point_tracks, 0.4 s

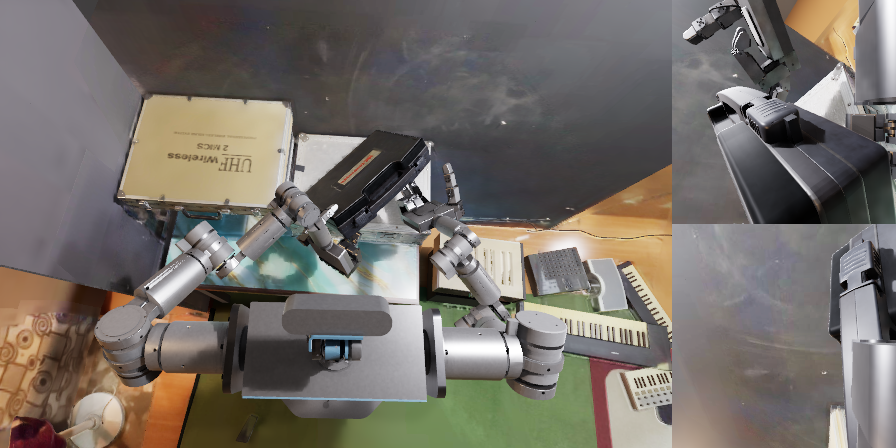R 283 -155 1167, -22 -95 -22, 82 -6 -57, 162, tips -100 3 163, -212 -170 119, -194 -198 115, -51 -80 43, -35 -101 42. L 28 4 1188, 53 -75 39, 67 65 35, 75, tips -106 13 159, -142 125 145, -111 136 149, -47 84 41, -28 103 41. Camera 1482, 1 -34 -94
0: (431.9, 211.4, 1.193)
1: (399.2, 178.8, 1.219)
2: (454.5, 171.0, 1.115)
3: (-0.100, 0.003, 0.163)
4: (-0.212, -0.170, 0.119)
5: (-0.194, -0.198, 0.115)
6: (-0.051, -0.080, 0.043)
7: (-0.035, -0.101, 0.042)
10: (324.6, 254.4, 1.141)
11: (354.5, 234.7, 1.204)
12: (334.8, 215.3, 1.171)
13: (-0.106, 0.013, 0.159)
14: (-0.142, 0.125, 0.145)
15: (-0.111, 0.136, 0.149)
16: (-0.047, 0.084, 0.041)
17: (-0.028, 0.103, 0.041)

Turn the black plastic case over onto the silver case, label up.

0: (431.4, 216.8, 1.205)
1: (399.2, 184.2, 1.230)
2: (453.9, 177.2, 1.127)
3: (-0.101, 0.003, 0.163)
5: (-0.193, -0.197, 0.115)
7: (-0.035, -0.101, 0.041)
10: (323.1, 258.8, 1.163)
11: (351.8, 237.9, 1.221)
12: (336.4, 221.7, 1.187)
13: (-0.105, 0.013, 0.159)
17: (-0.028, 0.104, 0.041)
